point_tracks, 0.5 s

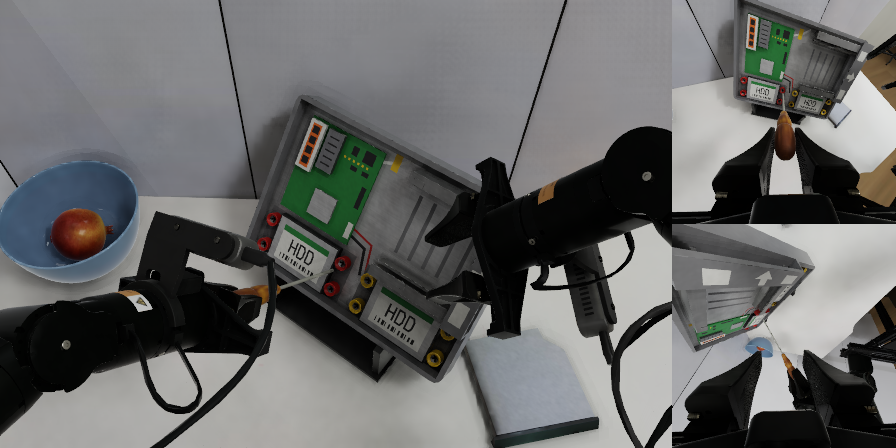R 103 42 589, -56 33 76, -4 90 -43, 52. L -96 77 605, 47 -2 88, 86 25 -45, 24. Camera 774, -2 -61 -79
0: (543.7, 225.9, 0.498)
1: (441.3, 233.3, 0.605)
2: (443.6, 302.6, 0.574)
10: (149.5, 321.5, 0.499)
11: (256.6, 308.8, 0.595)
12: (222.2, 295.1, 0.614)

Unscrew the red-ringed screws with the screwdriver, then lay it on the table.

0: (543.6, 226.1, 0.498)
1: (441.2, 233.5, 0.605)
2: (443.6, 302.8, 0.574)
10: (156.2, 332.9, 0.495)
11: (238.5, 310.9, 0.605)
12: (235.3, 291.1, 0.604)
